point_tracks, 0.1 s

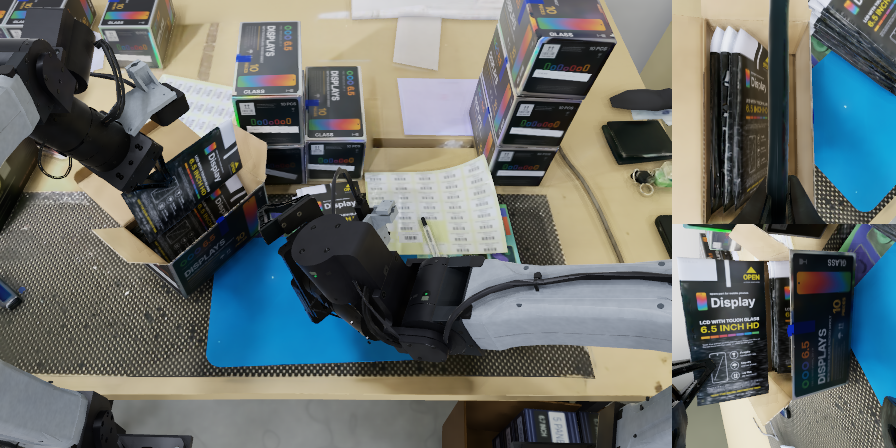R -61 23 647, -56 -31 77, 35 75 56, 97. L -223 -60 687, 36 29 89, 77 45 -46, 8. Camera 731, 1 -57 -82
0: (341.9, 282.8, 0.555)
1: (264.8, 205.5, 0.615)
2: (304.4, 277.4, 0.680)
10: (88.0, 136.3, 0.581)
11: (167.3, 181.4, 0.681)
12: (153.9, 172.5, 0.693)

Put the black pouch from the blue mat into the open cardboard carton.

0: (341.9, 282.8, 0.555)
1: (264.6, 205.3, 0.615)
2: (304.5, 277.6, 0.680)
10: (97.8, 145.1, 0.597)
11: (173.2, 186.1, 0.699)
12: (163.0, 179.0, 0.709)
